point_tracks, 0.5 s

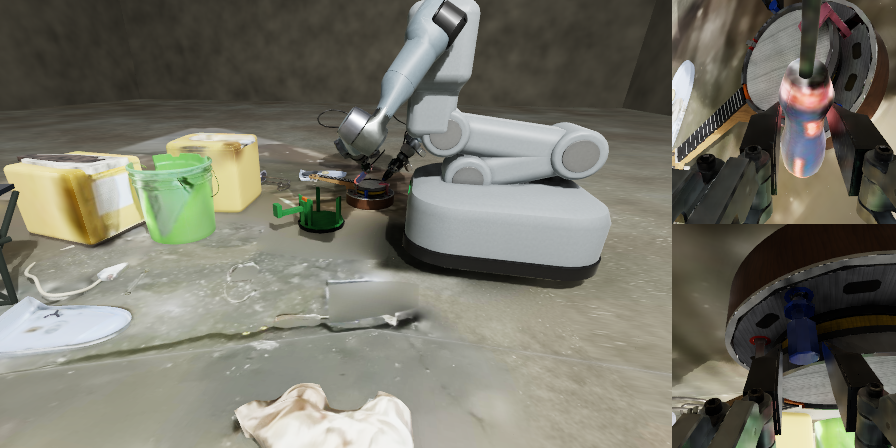R 253 -236 1784, -62 76 17, 24 40 -89, 26. L 136 -239 1511, 27 22 94, 46 82 -33, 26. Camera 603, 0 -92 -40
0: (399.7, 160.4, 1.763)
1: (383.0, 177.5, 1.804)
2: (386.2, 179.9, 1.763)
10: (361.3, 159.0, 1.399)
11: (369.5, 173.8, 1.504)
12: (364.3, 165.7, 1.519)

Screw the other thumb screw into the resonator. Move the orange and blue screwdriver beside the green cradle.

0: (394.3, 156.7, 1.749)
1: (382.3, 176.8, 1.807)
2: (386.3, 179.7, 1.758)
10: (361.3, 159.0, 1.399)
11: (368.0, 171.5, 1.508)
12: (365.8, 168.0, 1.515)
